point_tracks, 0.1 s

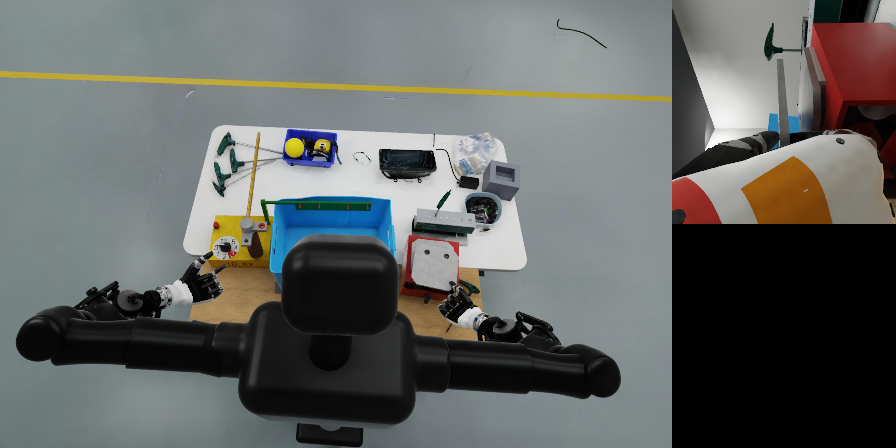R 338 175 1218, -16 -86 49, -3 50 87, 7, tips -40 134 182, -45 166 202, -47 126 145, -65 132 133, -87 137 128. L -318 100 1104, 55 -78 29, 9 40 91, 90, tips 33 80 192, 34 197 203, 41 119 149, 61 124 139, 84 127 136. Camera 1284, 2 -50 -87
0: (462.5, 322.1, 1.159)
1: (451.0, 281.1, 1.206)
2: (448.6, 284.5, 1.229)
3: (-0.040, 0.134, 0.182)
4: (-0.045, 0.166, 0.202)
5: (-0.047, 0.126, 0.145)
6: (-0.065, 0.132, 0.133)
7: (-0.087, 0.137, 0.128)
10: (189.2, 298.2, 1.070)
11: (225.1, 267.2, 1.154)
12: (210.6, 254.2, 1.054)
13: (0.033, 0.080, 0.192)
14: (0.034, 0.197, 0.203)
15: (0.041, 0.119, 0.149)
16: (0.061, 0.124, 0.139)
17: (0.084, 0.127, 0.136)

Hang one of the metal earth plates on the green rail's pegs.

0: (463.6, 321.4, 1.153)
1: (451.6, 280.7, 1.203)
2: (449.8, 283.2, 1.220)
10: (189.2, 298.2, 1.070)
11: (225.4, 267.4, 1.156)
12: (210.3, 253.9, 1.052)
13: (0.033, 0.081, 0.193)
